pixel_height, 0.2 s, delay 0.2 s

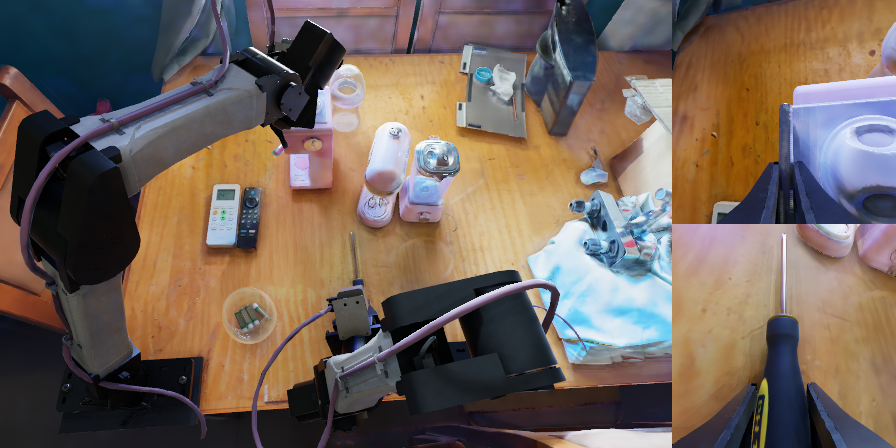R 70 698 192, 9 52 85, 94 -32 10, 27. L -82 514 506, -19 70 69, 98 21 6, 7. Camera 716, 3 89 46, 100 -4 0

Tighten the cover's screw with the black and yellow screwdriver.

R362309016498501499473 L284110198502500504493
